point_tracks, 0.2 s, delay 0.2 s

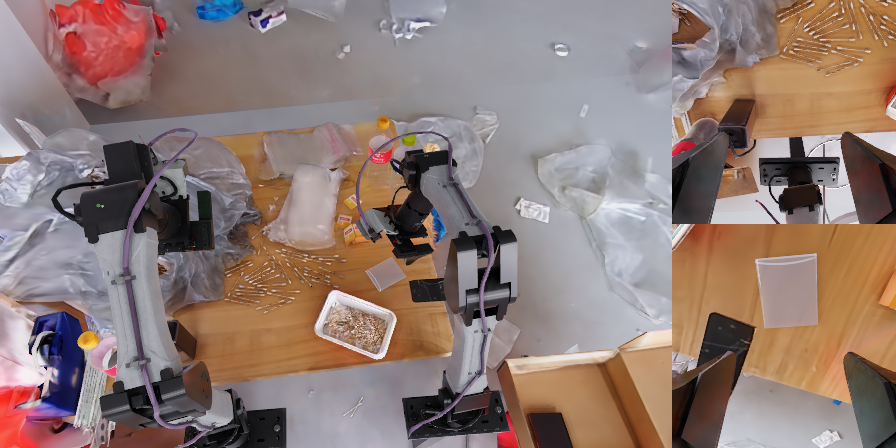R 146 54 962, -38 67 64, -42 -74 52, 82. L -275 40 755, 0 10 100, 100 -7 1, 87. Camera 953, -2 -55 -84
0: (425.4, 211.5, 0.885)
1: (410.2, 264.4, 0.935)
2: (388.0, 230.7, 0.988)
10: (157.1, 242.3, 0.636)
11: (214.5, 243.7, 0.756)
12: (155.9, 248.1, 0.755)

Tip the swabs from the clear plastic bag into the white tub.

done
